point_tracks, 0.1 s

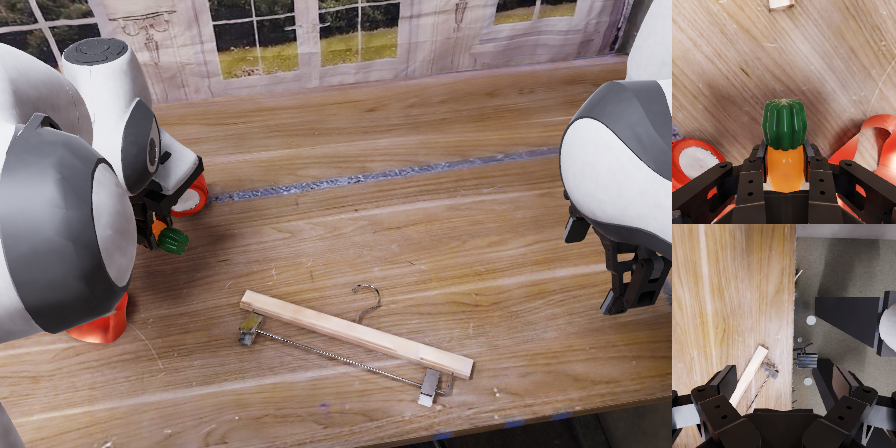R 263 48 677, 0 65 76, 18 75 -64, 85. L -267 11 982, -1 62 79, -46 70 -55, 28. Camera 860, 0 -63 -78
0: (631.9, 189.9, 0.586)
1: (571.6, 232.0, 0.710)
2: (615.7, 313.2, 0.643)
10: (138.5, 177.3, 0.888)
11: (146.8, 242.8, 0.969)
12: (166.3, 220.4, 0.995)

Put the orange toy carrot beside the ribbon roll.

0: (631.9, 190.0, 0.586)
1: (571.6, 232.1, 0.710)
2: (615.7, 313.3, 0.643)
10: (150.6, 183.4, 0.931)
11: (163.6, 240.5, 1.018)
12: (171.4, 231.4, 1.029)
